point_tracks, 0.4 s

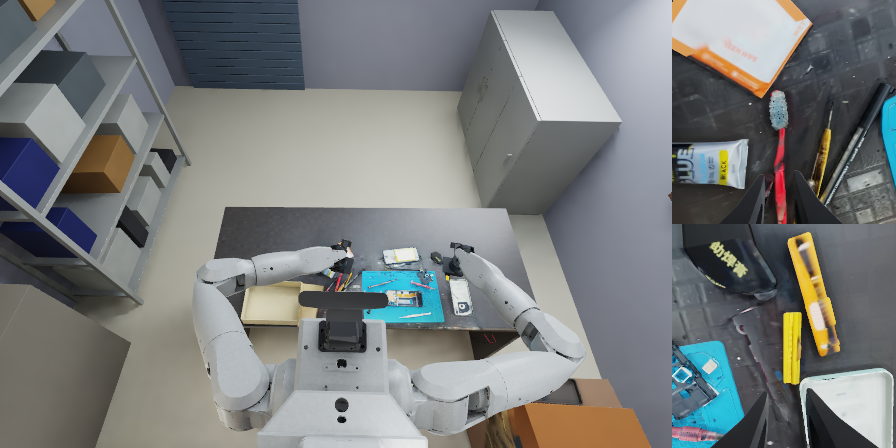R 484 206 1506, 2 41 91, 99 14 -8, 23. L 23 187 1507, 8 34 94, 95 26 -18, 18. Camera 1424, 0 -55 -83
0: (458.2, 263.7, 1.396)
1: (444.8, 271.7, 1.508)
2: (455.0, 273.2, 1.504)
10: (339.3, 261.2, 1.394)
11: (345.6, 269.3, 1.503)
12: (337.2, 266.7, 1.510)

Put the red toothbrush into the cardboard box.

0: (458.2, 262.7, 1.396)
1: (444.8, 270.9, 1.507)
2: (455.0, 272.4, 1.503)
10: (339.1, 262.5, 1.404)
11: (345.4, 270.4, 1.513)
12: (337.1, 267.9, 1.520)
